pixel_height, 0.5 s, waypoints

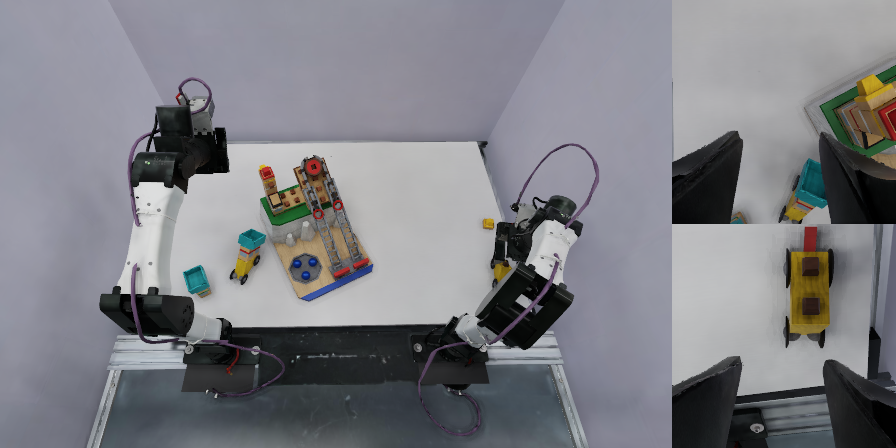R 480 834 384, 6 96 29, 99 -1 -17, 56. L -289 621 552, 1 60 80, 100 0 -1, 56. Camera 950, 1 86 51, 100 -1 0

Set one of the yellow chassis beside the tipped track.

R513264105494499503500 L214159329500500500499
